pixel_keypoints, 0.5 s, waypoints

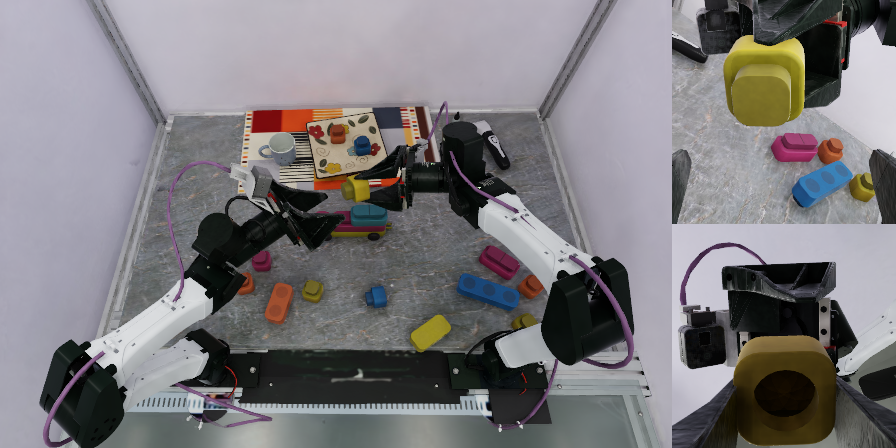R 51 -71 783, -96 -3 27, 13 84 53, 41. L -15 -34 763, 82 -57 6, 39 48 -79, 83. Camera 951, -3 -49 -87

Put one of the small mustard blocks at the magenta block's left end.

R592444494526429497528460486 L438530501502491503482456498
